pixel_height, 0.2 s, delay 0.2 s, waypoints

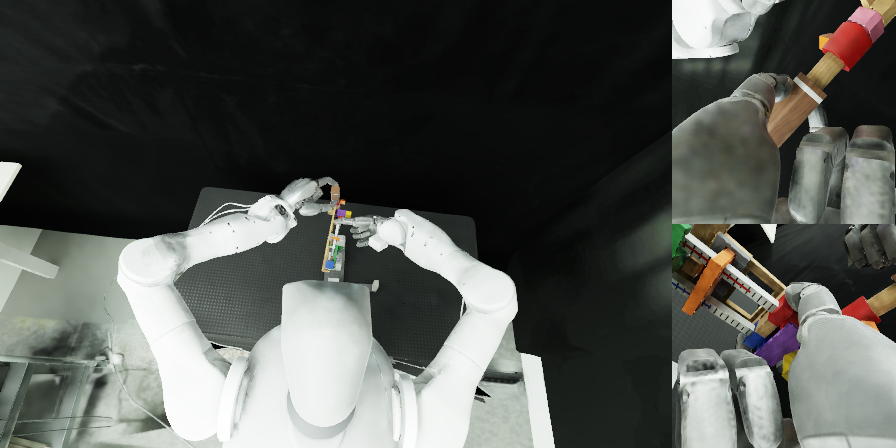R 31 970 455, -99 9 -5, -7 -97 -24, 50, tips -48 -67 200, -45 -128 199, -21 -77 97, -3 -80 91, 17 -87 79. L 18 853 495, 87 48 8, 4 -23 97, 23, tips -43 84 193, -41 114 194, -20 80 100, 0 82 91, 19 85 84. Camera 1242, 2 90 43, 100 -2 0

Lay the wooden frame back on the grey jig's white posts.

R339225272500500500455t500500500i500499500m500500500 L334197387500500500518t497493503i497508503r500500500l500500500
